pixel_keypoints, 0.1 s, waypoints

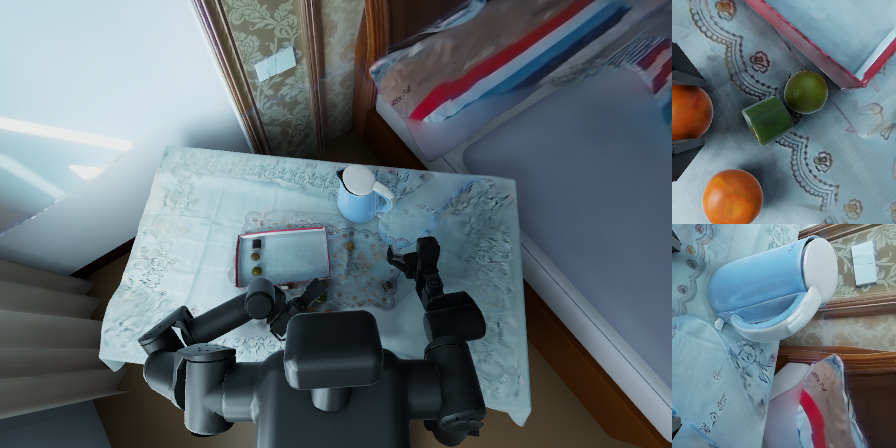R 212 53 1040, -14 -59 80, 99 -15 6, 107. L -98 287 1172, 18 16 97, 72 65 -24, 37. Camera 1219, -1 -34 -94

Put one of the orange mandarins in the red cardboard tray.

L452620481469622485458609482
